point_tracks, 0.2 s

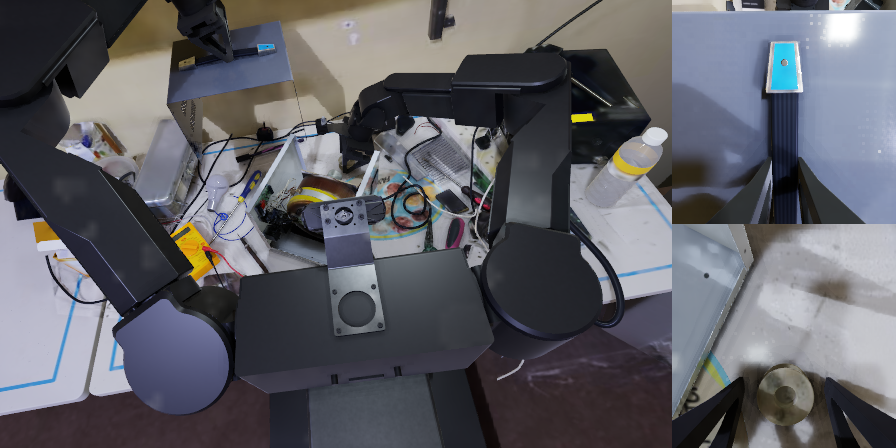R 24 -161 905, -33 54 77, -9 -83 54, 64. L -199 -313 660, 32 47 82, 19 82 -54, 18. Base. Camera 697, -9 -54 -84
0: (364.2, 123.5, 0.812)
1: (347.3, 172.4, 0.882)
2: (343.8, 147.7, 0.927)
10: (182.9, -14.1, 0.561)
11: (227.1, 58.5, 0.650)
12: (226.4, 46.7, 0.670)
base: (0.000, 0.000, 0.000)

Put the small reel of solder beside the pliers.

0: (364.1, 123.9, 0.813)
1: (346.2, 166.3, 0.895)
2: (344.4, 153.7, 0.918)
10: (182.9, -14.1, 0.561)
11: (226.9, 55.7, 0.655)
12: (226.5, 49.6, 0.666)
